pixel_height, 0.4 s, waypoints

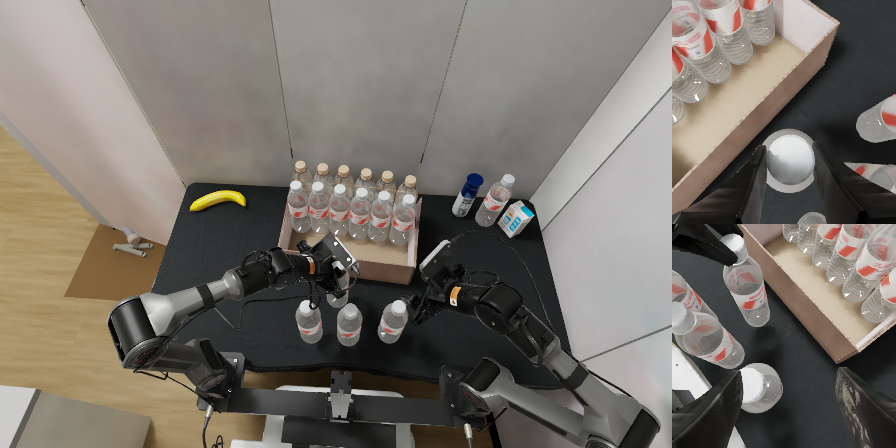R 173 785 318, -44 77 45, 70 -2 72, 62. L -1 838 394, 50 78 37, 59 0 -81, 32. Camera 1057, 0 85 53, 100 0 0

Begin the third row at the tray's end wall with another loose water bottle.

R415310259496485500501 L331240321504490494468
